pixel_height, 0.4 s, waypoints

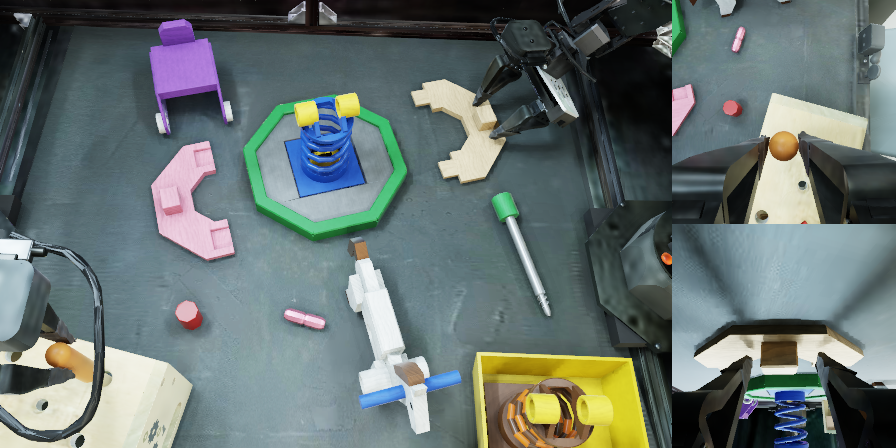R 253 671 505, -62 77 -18, 26 -1 -97, 54. L -201 466 103, 50 87 2, 3 1 -100, 19. Camera 699, 4 90 44, 100 -5 0

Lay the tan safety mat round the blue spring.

R487117028500500500500 L069359218500499500481
